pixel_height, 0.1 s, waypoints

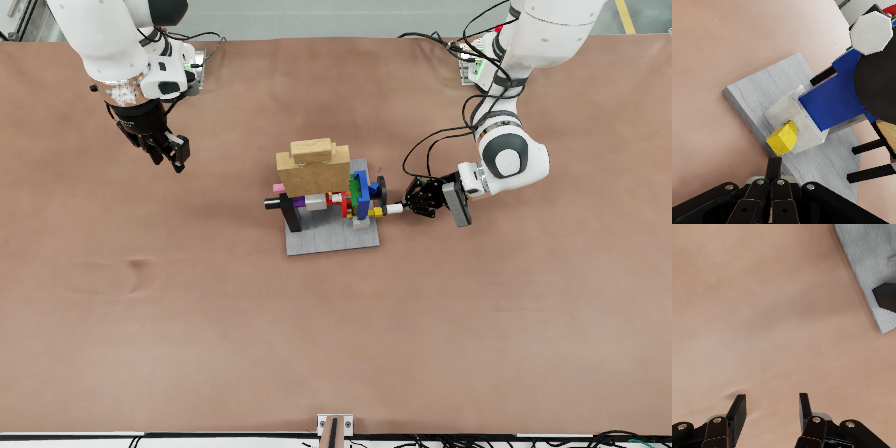R -356 634 368, -8 98 -18, 92 0 -39, 48. L 149 875 373, -87 47 -11, -45 -71 53, 1. Camera 932, -2 94 34, 100 2 0

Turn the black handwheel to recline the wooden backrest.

R161161302503500498500 L392210037503500497499
